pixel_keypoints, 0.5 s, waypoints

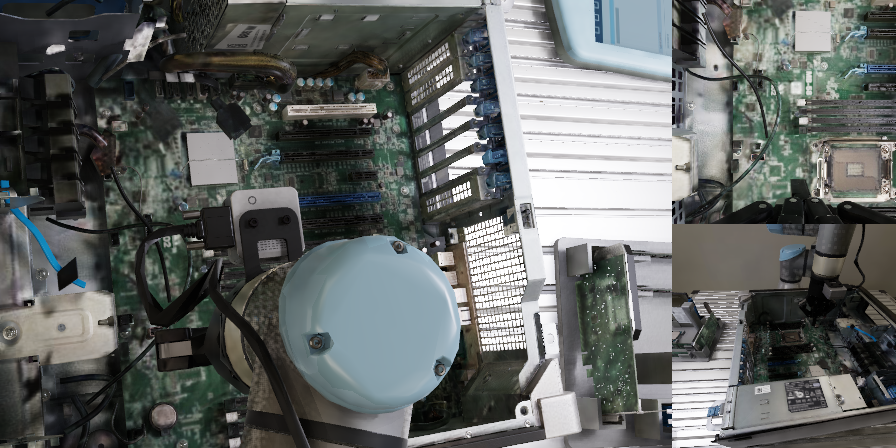R -83 91 657, -33 16 93, 94 -7 35, 0. Camera 745, 34 -16 -93

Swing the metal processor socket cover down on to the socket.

R484660515
